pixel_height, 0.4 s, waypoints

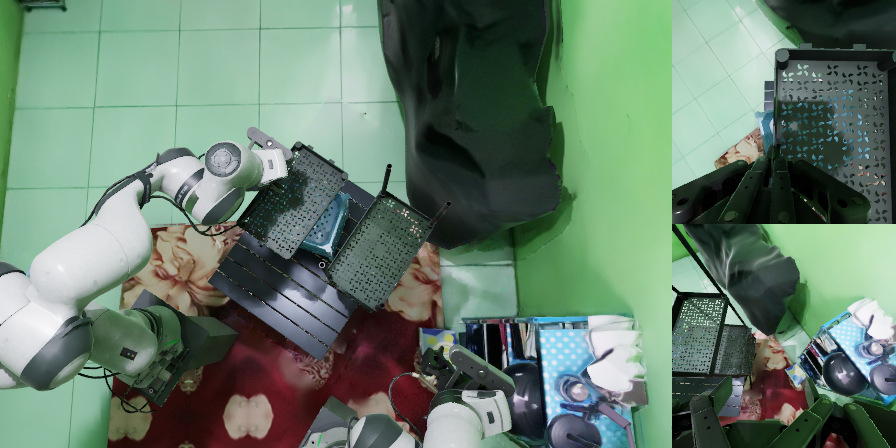R 252 1059 -74, 28 88 40, 84 -1 -55, 89. L -177 1241 362, 11 98 17, 83 0 -56, 5. Camera 1766, 0 98 20, 100 0 0

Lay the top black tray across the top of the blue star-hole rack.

L272191429502499494495
